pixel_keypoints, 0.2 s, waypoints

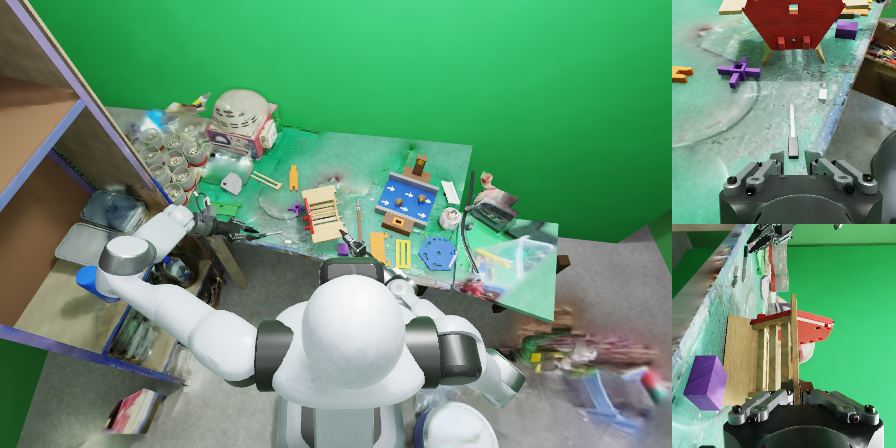R 18 27 1296, -63 -69 37, 0 -48 -88, 6. L -290 41 1377, 72 19 66, 21 86 -47, 23. Camera 1247, 1 -48 -88

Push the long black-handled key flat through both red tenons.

R528549500505513497505510504 L394509504424520508423513500
